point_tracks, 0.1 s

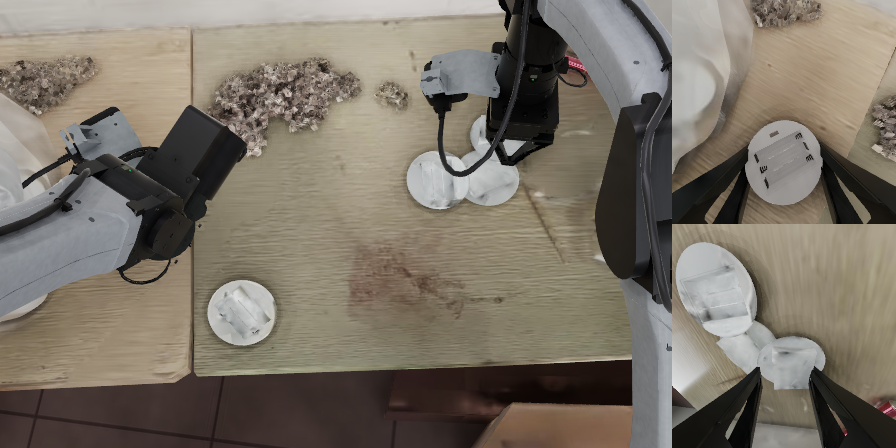R 186 -94 914, -1 52 85, 11 -85 52, 52. L -210 -21 881, -34 -12 93, 82 -52 23, 65. Camera 839, 1 -36 -93
0: (531.6, 59.9, 0.811)
1: (508.8, 163.5, 0.895)
2: (509.1, 110.2, 0.932)
10: (149.3, 217.1, 0.769)
11: (169.0, 183.0, 0.891)
12: (96.9, 225.5, 0.871)

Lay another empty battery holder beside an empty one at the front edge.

0: (529.4, 59.8, 0.813)
1: (502.4, 158.7, 0.902)
2: (505.0, 106.3, 0.935)
10: (150.0, 216.5, 0.777)
11: (166.9, 185.0, 0.898)
12: (101.9, 223.2, 0.880)
